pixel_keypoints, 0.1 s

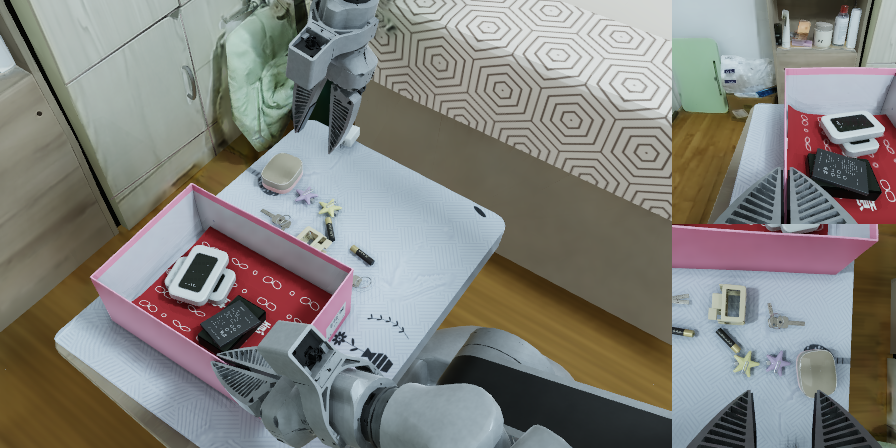R -28 -136 942, -20 61 77, -81 -54 22, 52. L -131 167 745, -72 -3 70, 54 -65 53, 4. Camera 787, 0 -63 -78

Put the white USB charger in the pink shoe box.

R505266529510374529470338528 L457743500395701499385720502
